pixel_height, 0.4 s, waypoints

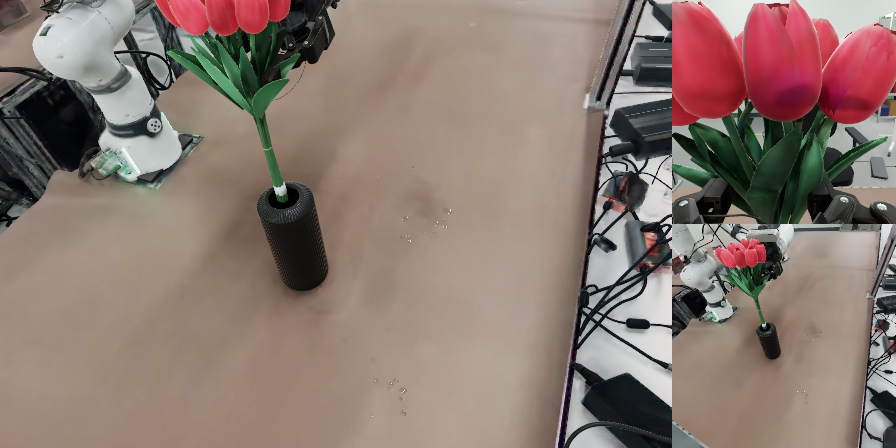R -149 298 513, -39 18 -90, -92 1 39, 53. Camera 720, -9 75 66, 99 11 0

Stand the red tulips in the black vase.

R273166279499501501460
